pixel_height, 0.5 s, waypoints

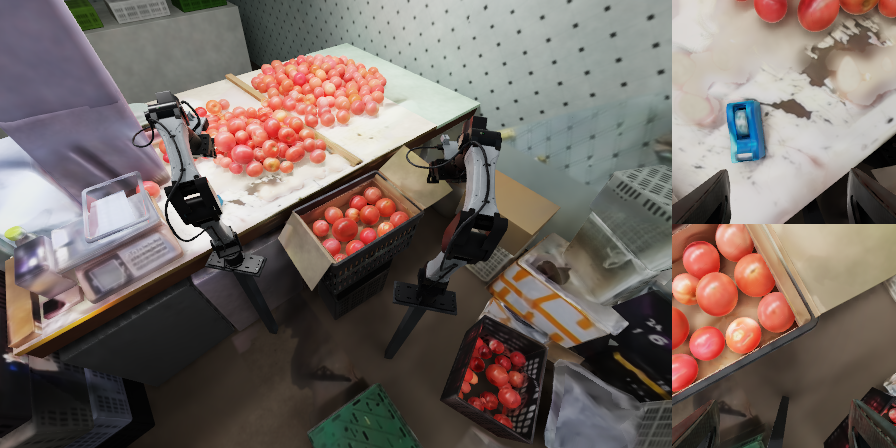R 340 602 668, -12 88 46, 99 7 11, 67. L -446 578 760, -2 87 49, 100 2 2, 60. Camera 891, 0 78 62, 100 0 0

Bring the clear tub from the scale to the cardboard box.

R395179242502426519499 L163167310510475500499
